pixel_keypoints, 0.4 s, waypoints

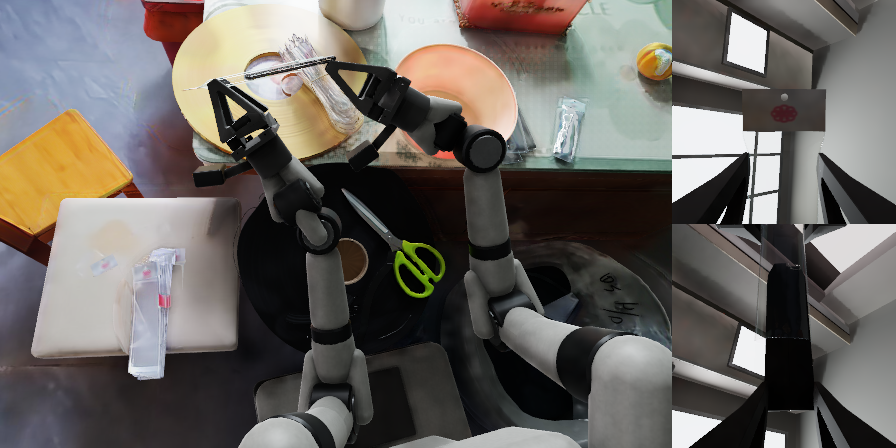R -1 -209 586, -88 -41 -23, 8 36 -93, 29. L -158 -186 589, -54 -77 -33, 6 36 -93, 42. Camera 719, 11 -37 -92

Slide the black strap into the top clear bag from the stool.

R561335502487273492488275513 L436405500381298510388295491
